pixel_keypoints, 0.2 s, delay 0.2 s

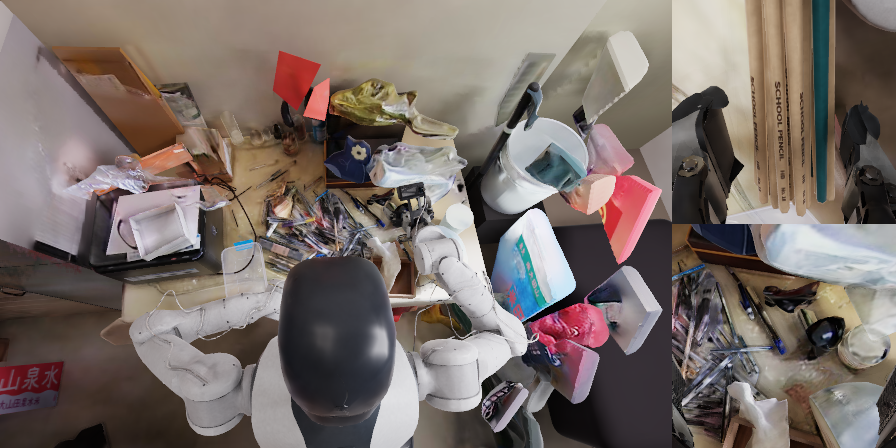R 203 -60 1042, -18 -57 80, 98 -20 8, 120. L -125 279 1212, 18 27 94, -32 93 -21, 64. Camera 1265, -1 -35 -94

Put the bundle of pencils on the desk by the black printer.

L455617510461636510468606508
